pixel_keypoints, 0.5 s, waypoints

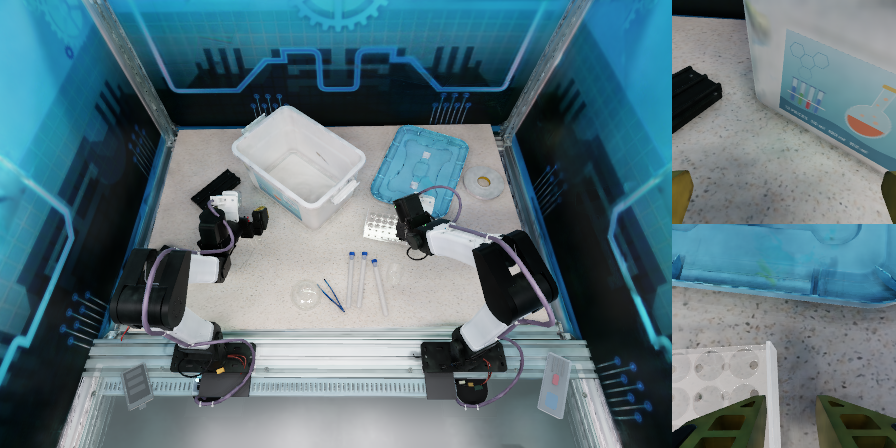R 221 11 1050, 15 -10 98, 97 23 -12, 22. L -254 -41 1026, 18 -59 79, 98 5 -19, 93. Camera 959, 0 -50 -87

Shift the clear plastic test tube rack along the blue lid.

R580496425565491435583493435 L392518500
